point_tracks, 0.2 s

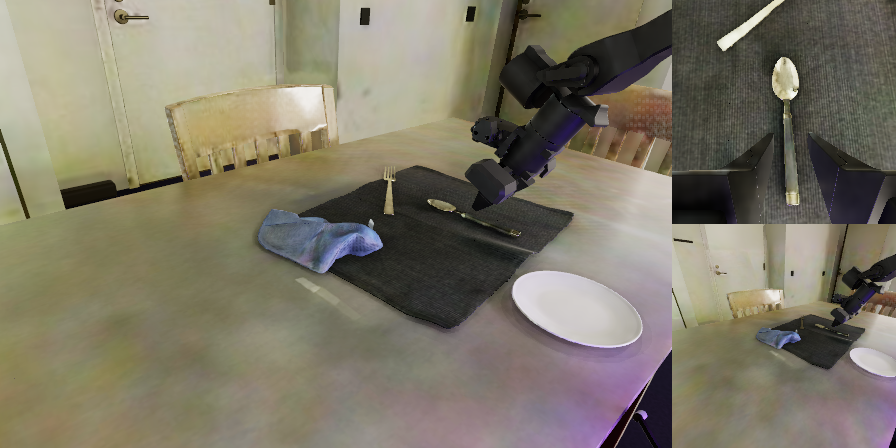R 237 -36 693, -37 62 69, 70 -30 64, 31. Camera 331, 3 -88 -47
0: (536.7, 145.4, 0.610)
1: (477.0, 206.0, 0.677)
2: (492.5, 197.4, 0.709)

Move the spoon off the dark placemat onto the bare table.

0: (535.0, 144.8, 0.611)
1: (476.0, 205.6, 0.678)
2: (491.5, 197.0, 0.711)
